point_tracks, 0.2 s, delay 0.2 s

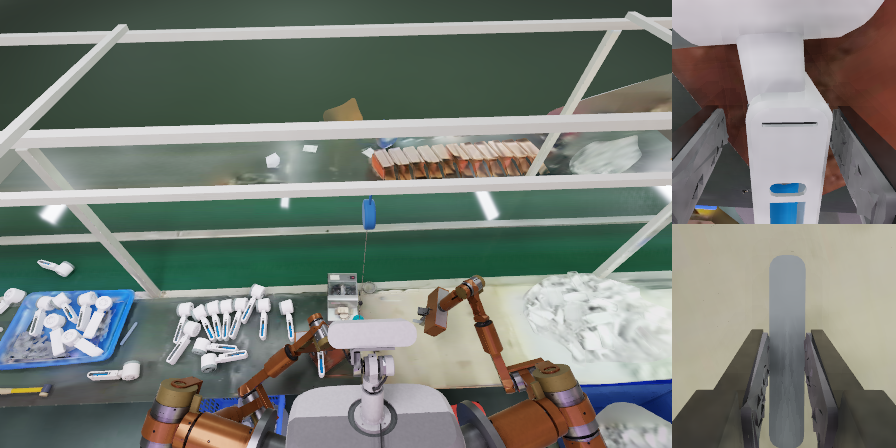R 340 381 1274, -25 57 78, 28 -73 62, 12. L -61 474 1208, 1 65 76, 99 -8 6, 38. Camera 1297, -1 -65 -76
0: (438.2, 310.2, 1.180)
1: (422.6, 325.2, 1.264)
2: (423.6, 317.7, 1.284)
10: (317.9, 339.7, 1.116)
11: (327.3, 351.0, 1.209)
12: (311.7, 352.7, 1.206)

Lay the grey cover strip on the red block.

0: (424.3, 335.8, 1.098)
1: (412.6, 350.0, 1.185)
2: (415.4, 343.1, 1.201)
10: (315.2, 332.1, 1.078)
11: (325.0, 343.7, 1.173)
12: (309.1, 345.5, 1.169)
